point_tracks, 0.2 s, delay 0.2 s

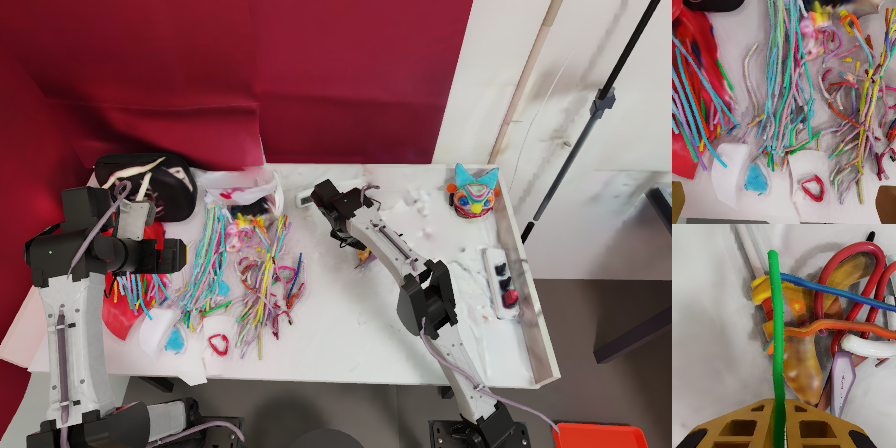R 57 36 1054, 22 23 95, 86 41 -31, 3. L -357 61 782, 4 8 100, 100 -2 -4, 94. Camera 981, -2 -56 -83
0: (348.7, 227.5, 0.941)
1: (353.7, 236.0, 1.058)
2: (361.6, 239.7, 1.050)
10: (115.8, 254.8, 0.663)
11: (180.9, 254.8, 0.780)
12: (123.3, 255.8, 0.784)

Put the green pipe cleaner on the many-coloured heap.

0: (342.3, 227.8, 0.913)
1: (342.1, 238.1, 1.030)
2: (349.9, 238.7, 1.028)
10: (115.8, 254.8, 0.662)
11: (180.9, 254.8, 0.780)
12: (123.3, 255.8, 0.784)
